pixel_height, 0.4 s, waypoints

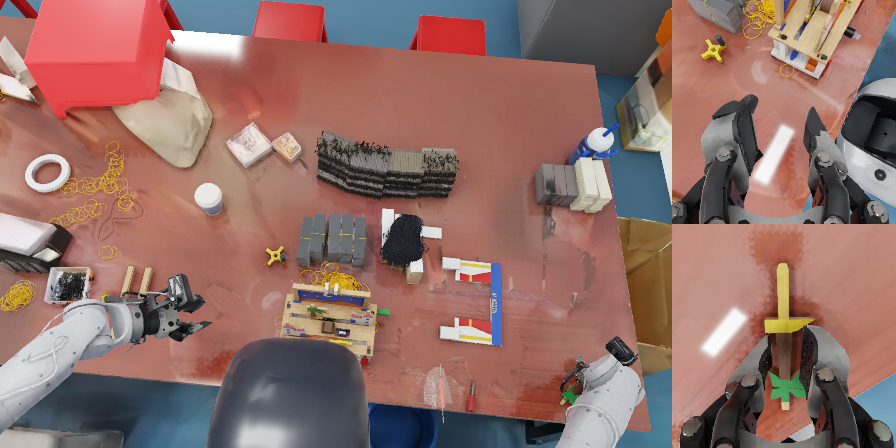R 658 1382 225, 21 96 17, 61 1 -79, 23. L -282 1146 332, 74 61 30, 38 0 -92, 36. Camera 1396, 1 90 44, 100 -1 0

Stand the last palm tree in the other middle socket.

R583383009499500501477 L203315251500500500501
